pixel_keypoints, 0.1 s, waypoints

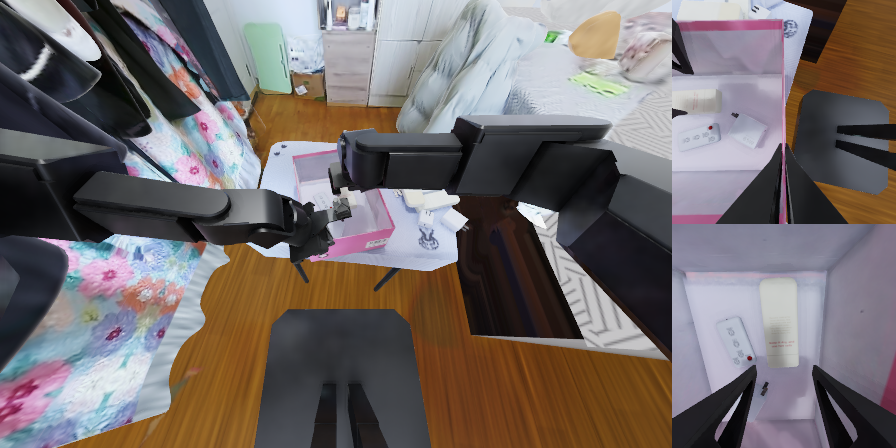R 38 -91 516, -3 31 95, 98 -17 9, 63. L -14 40 410, 55 30 78, 20 86 -47, 2. Base. Camera 472, 0 -49 -87

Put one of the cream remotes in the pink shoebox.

R523366361498426391534417395 L453503501495532504493522496
